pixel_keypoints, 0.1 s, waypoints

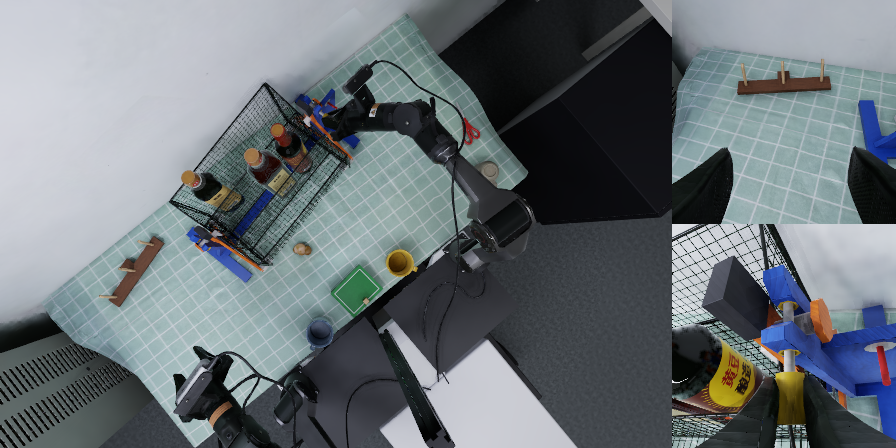R -14 -242 860, -73 -15 67, 56 -69 45, 14. L -304 293 775, -69 -43 58, 58 -81 8, 60. Camera 1085, 0 -4 -100

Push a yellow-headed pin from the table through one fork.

R532340504488346503495336500 L384772500366686500343734500
